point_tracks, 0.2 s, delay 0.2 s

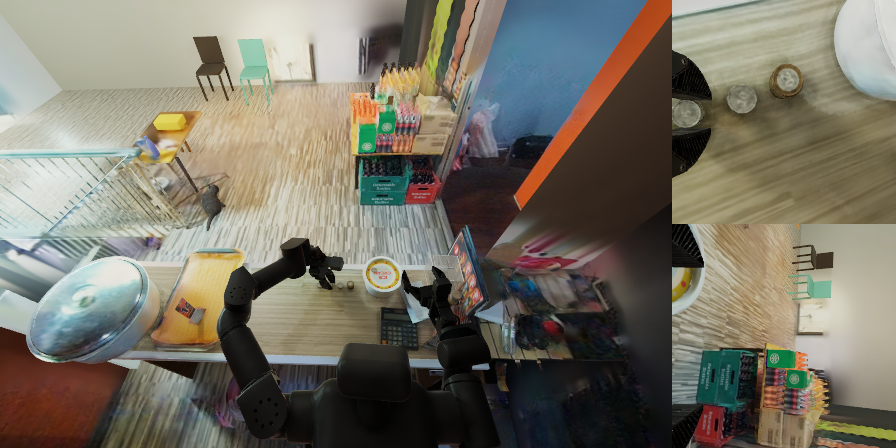R 314 171 1043, -13 -59 80, 99 -13 6, 105. L -25 271 1218, 34 68 65, -35 74 -58, 24. Camera 1149, -3 -62 -78
0: (429.6, 292.9, 0.947)
1: (401.3, 270.5, 1.039)
2: (432.8, 265.9, 1.046)
10: (320.3, 269.0, 1.140)
11: (328.7, 288.3, 1.206)
12: (332.2, 279.9, 1.231)

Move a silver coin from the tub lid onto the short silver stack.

10: (320.4, 268.9, 1.141)
11: (328.3, 289.5, 1.203)
12: (332.9, 278.6, 1.235)
